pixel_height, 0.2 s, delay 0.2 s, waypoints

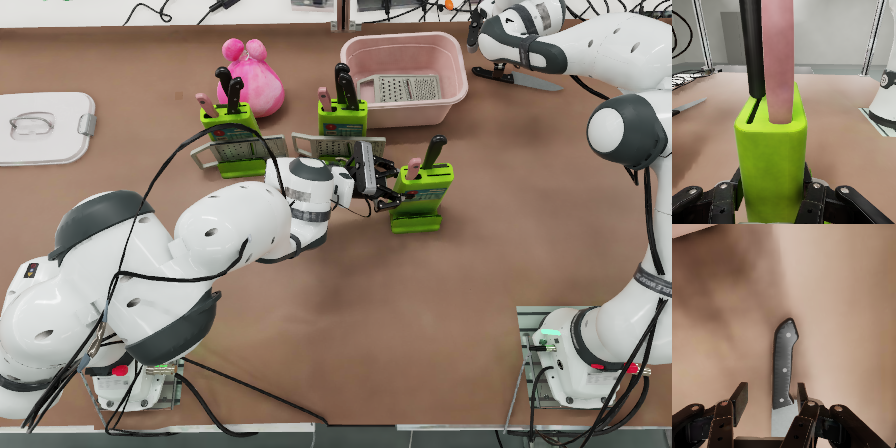R 472 975 817, 23 97 6, 24 -11 97, 50. L 166 899 400, 94 34 9, 9 2 -100, 49. Camera 1035, -1 95 32, 100 1 0

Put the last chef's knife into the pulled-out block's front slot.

R502069042498503501499 L408188134499501499460
